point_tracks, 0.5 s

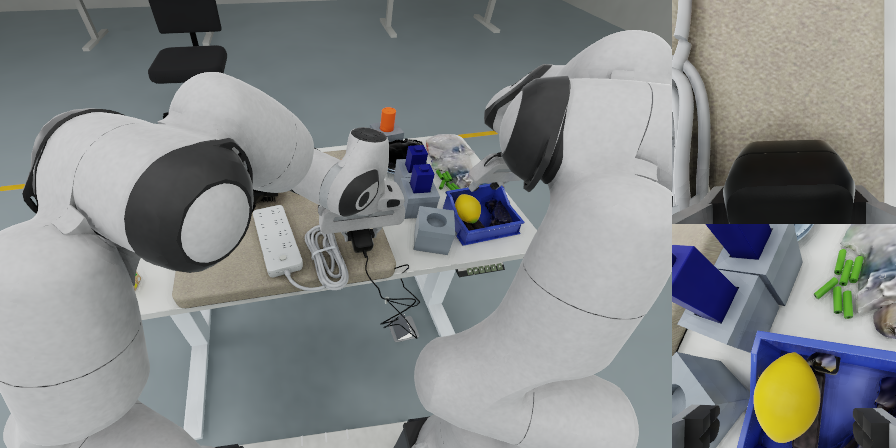R 398 -101 923, -39 54 75, 85 -11 52, 76. L 61 27 859, -1 70 72, 98 -12 13, 49. Camera 728, 0 -69 -72
0: (520.4, 155.0, 0.834)
1: (473.5, 186.9, 0.898)
2: (496.1, 185.2, 0.948)
10: (363.5, 198.6, 0.773)
11: (373.9, 233.0, 0.864)
12: (346.7, 236.6, 0.854)

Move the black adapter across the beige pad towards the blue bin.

0: (521.8, 161.6, 0.840)
1: (474.6, 192.7, 0.901)
2: (496.6, 191.2, 0.954)
10: (366.2, 203.0, 0.793)
11: (375.2, 236.1, 0.884)
12: (350.9, 239.4, 0.876)
